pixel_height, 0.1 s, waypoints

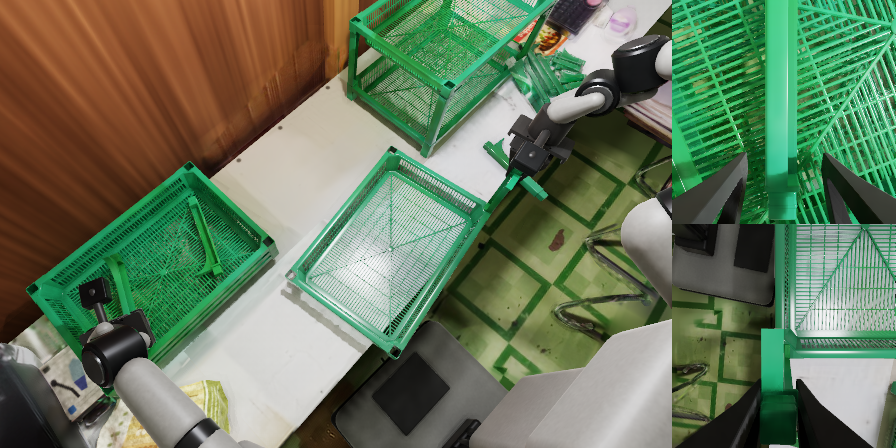R 332 661 391, -20 94 -28, -80 1 60, 20. L -385 796 134, -18 90 39, 91 0 41, 47. Camera 861, 0 92 40, 100 0 0

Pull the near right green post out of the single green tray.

R516174200499501500480 L122330105500499499501
